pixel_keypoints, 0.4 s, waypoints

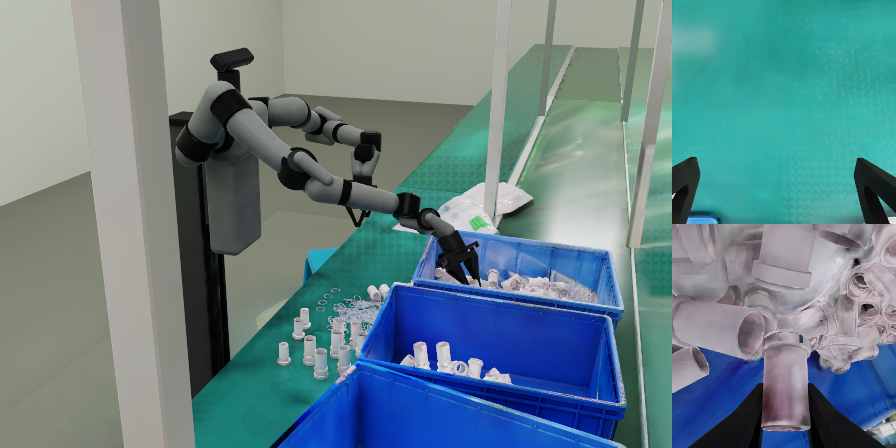R 330 147 1720, 43 88 -18, 90 -40 19, 23. L 77 -17 2111, 1 94 33, 32 -32 89, 89. Camera 848, 0 -94 -34

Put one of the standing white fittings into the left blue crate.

R613525501625599500648582502
